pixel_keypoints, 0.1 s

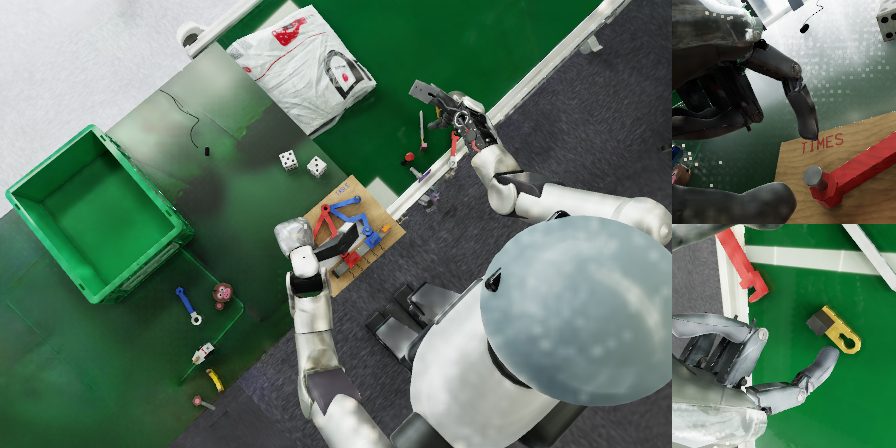R 296 -322 1318, -32 34 89, 41 -79 45, 81, tips 98 81 102, 39 178 133, 15 103 70, -4 109 76, -20 105 68. L -65 36 1173, 0 18 98, 39 90 -17, 31, tips 95 -105 96, 41 -145 134, 15 -101 70, -3 -112 70, -17 -107 70. Camera 1236, -1 -18 -98

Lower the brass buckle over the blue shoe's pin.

R622308510591359506603324510t500500500i500500500 L473509500480536500471505501t500499500i500500500m500500500
